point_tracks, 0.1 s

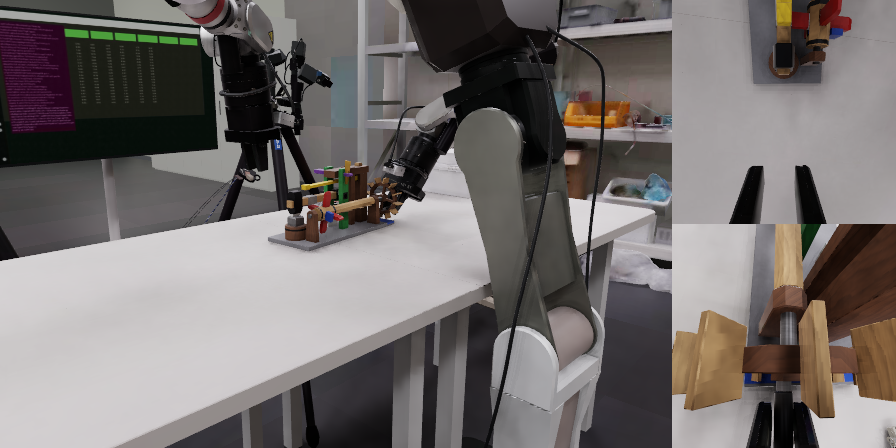R 139 -41 1358, -50 86 -8, -74 -38 56, 15. L -159 -118 1055, 9 94 33, 76 15 -63, 22. Camera 316, 0 -97 -24
0: (413.8, 168.0, 1.368)
1: (396.1, 210.5, 1.349)
2: (385.3, 205.5, 1.368)
10: (247.2, 102.9, 1.016)
11: (262.9, 165.3, 1.042)
12: (248.8, 163.6, 1.068)

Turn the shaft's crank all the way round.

0: (413.1, 167.5, 1.370)
1: (394.4, 209.6, 1.352)
2: (385.3, 205.4, 1.369)
10: (247.1, 102.8, 1.015)
11: (262.8, 165.2, 1.042)
12: (248.8, 163.6, 1.068)
